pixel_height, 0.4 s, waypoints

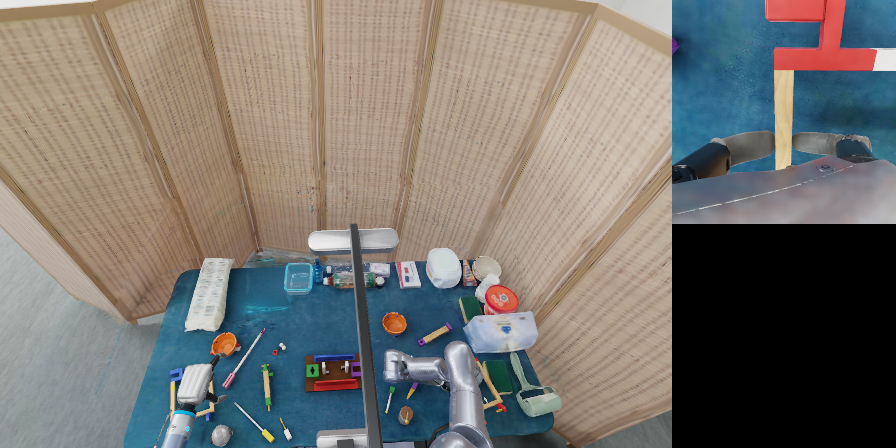R 398 1199 390, 0 100 0, 95 0 30, 12, tips -9 102 112, -23 122 132, -28 81 85, -45 83 78, -63 85 73. L -337 1057 379, 53 75 39, -12 -39 91, 103, tips 0 66 144, 9 159 146, 16 84 79, 34 90 74, 51 88 66. Camera 1247, 0 72 69, 100 0 0

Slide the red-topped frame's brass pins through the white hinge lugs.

R450347141538482504488t500500500
